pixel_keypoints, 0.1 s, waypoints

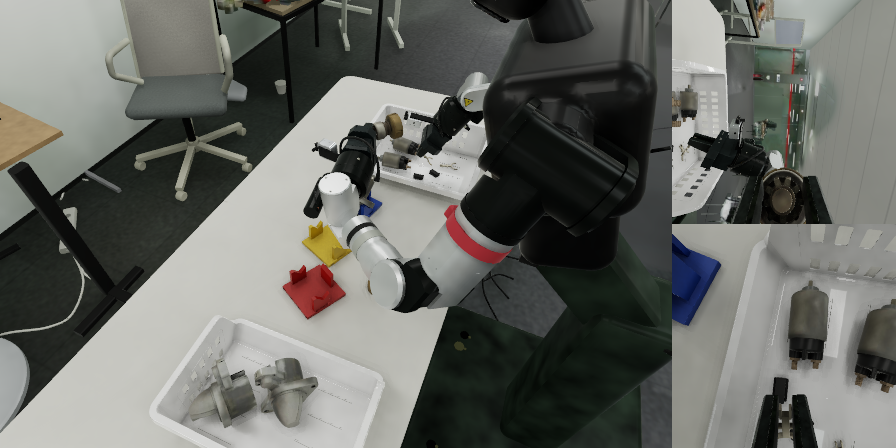R 269 -226 1321, -46 55 70, 23 -69 69, 8. L 81 -216 1022, 29 -74 61, -9 -66 -75, 28. Camera 913, 0 -68 -73

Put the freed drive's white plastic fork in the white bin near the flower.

R623368529606413536607408530 L520416501533362511533372490
